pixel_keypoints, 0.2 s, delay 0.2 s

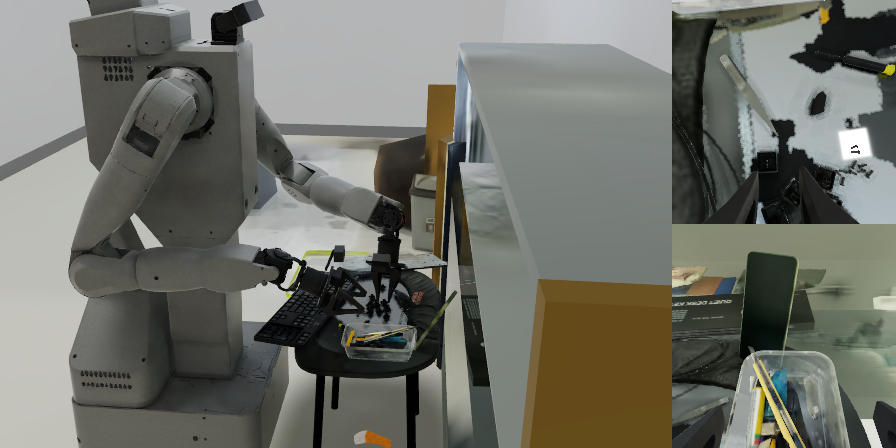R 56 176 1671, 93 37 4, -10 34 -94, 89. L 123 191 1877, -12 98 -16, -97 -8 23, 25. Camera 877, 0 -94 -34

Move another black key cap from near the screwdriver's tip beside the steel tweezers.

L555522535544587537557588538
